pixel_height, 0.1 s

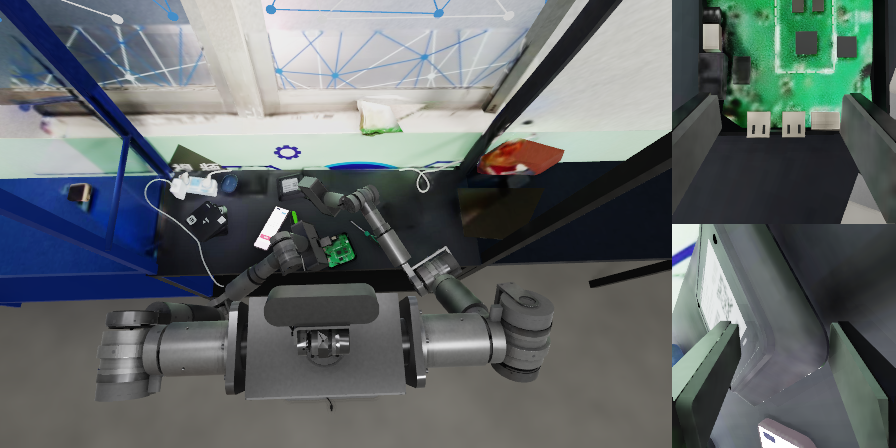R -108 1243 551, -56 71 44, 56 71 -43, 34. L -25 1214 326, 39 91 15, 37 0 -93, 47. Camera 1280, 1 95 33, 100 -1 0

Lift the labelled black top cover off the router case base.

R305195035498500497499 L325249066500500500499
